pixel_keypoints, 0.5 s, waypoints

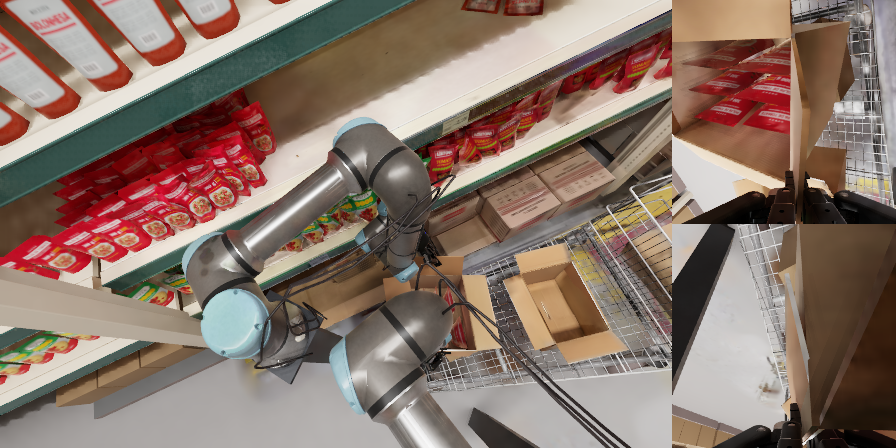R 378 438 1095, 90 20 38, 2 -91 42, 6. L 365 139 1148, 64 64 43, 11 -63 77, 4. Camera 771, -23 -40 -89

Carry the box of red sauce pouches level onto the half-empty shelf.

R586682473615684480614677476 L577519484596546482597550489
